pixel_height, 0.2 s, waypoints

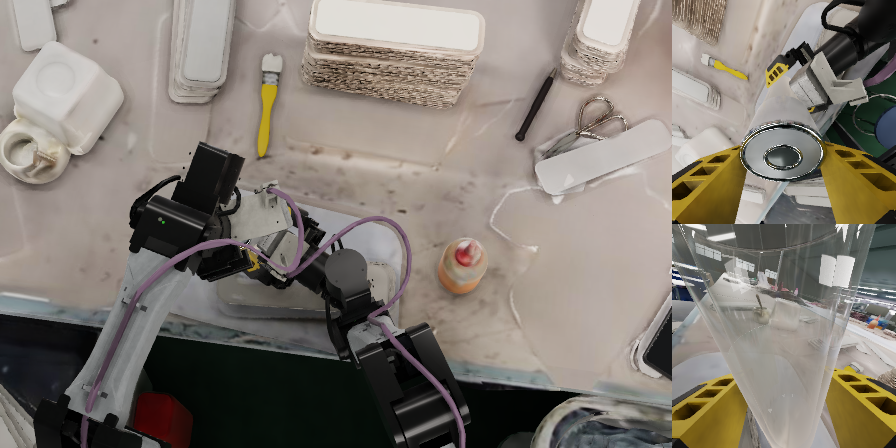R -103 1385 431, -81 6 59, 54 -30 78, 65. L -133 1256 388, 13 95 30, 33 24 -91, 66. Camera 1476, 1 95 30, 100 -1 0

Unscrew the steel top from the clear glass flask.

R254226096502502501459 L226227220493455485459
